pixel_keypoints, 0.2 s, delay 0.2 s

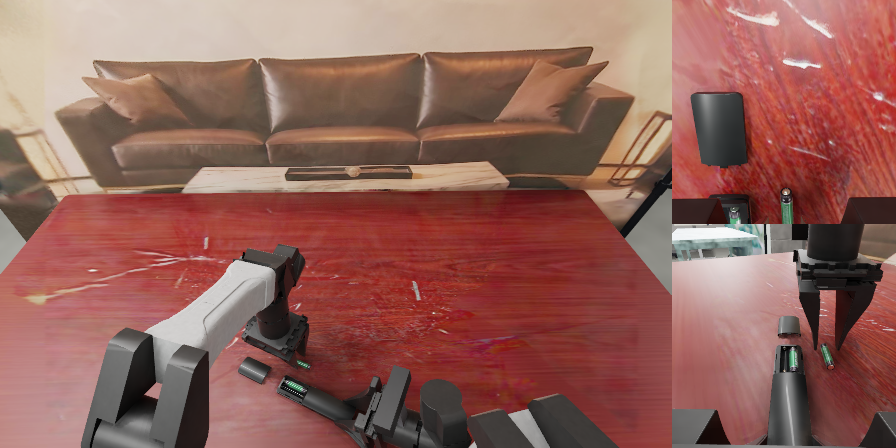R 15 340 652, -88 -11 47, 43 -62 66, 33. L -72 260 708, -2 72 69, 43 -62 66, 26. Camera 703, 0 -73 -69

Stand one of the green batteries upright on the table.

R574832501505811511514779499 L452648511462682508452710513
